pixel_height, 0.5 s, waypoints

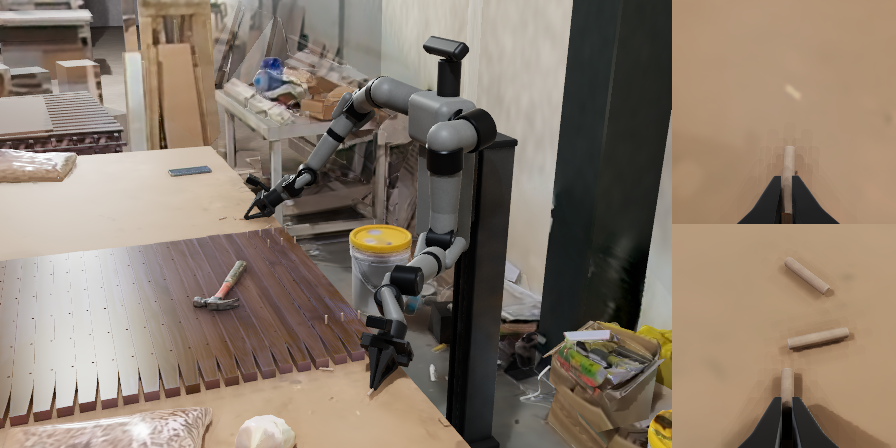R -290 813 2304, -81 58 -3, -4 0 100, 4. L 76 801 1273, -34 58 -74, -91 2 42, 4. Camera 826, 0 34 94, 100 0 0

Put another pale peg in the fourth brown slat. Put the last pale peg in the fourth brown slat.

R248203075533467481498 L368354072487545456496
